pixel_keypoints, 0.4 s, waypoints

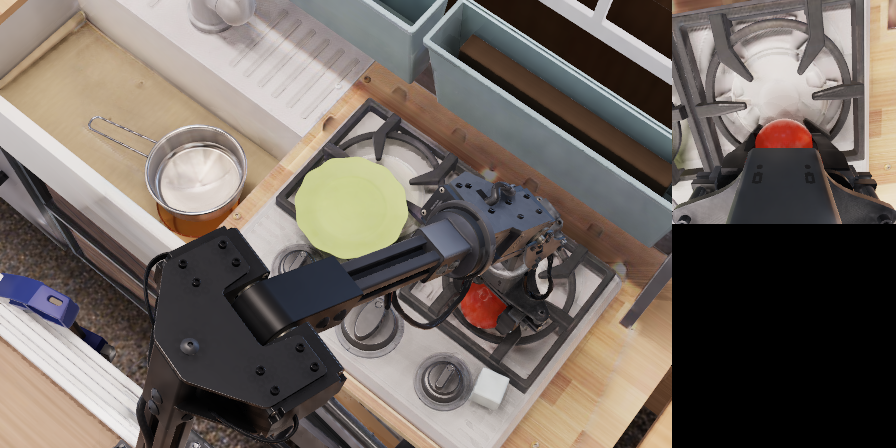R 126 61 855, 0 41 91, 67 68 -30, 42. Camera 848, 0 -40 -92

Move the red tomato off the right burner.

R653484457613537464650623461
